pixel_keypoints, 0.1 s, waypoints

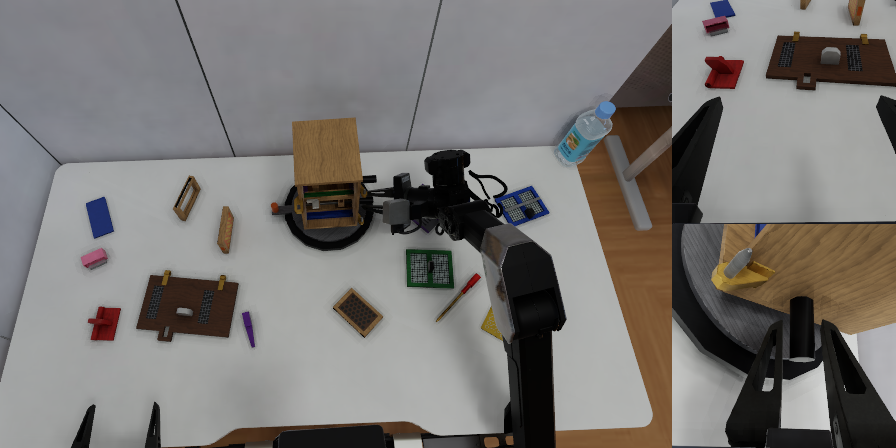R 66 -48 920, -88 -7 47, -6 -97 -25, 25. L -338 301 721, -6 -83 56, 100 -4 5, 97. Camera 879, -1 -42 -91

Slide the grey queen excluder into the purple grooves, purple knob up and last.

R609470478550484480549447478
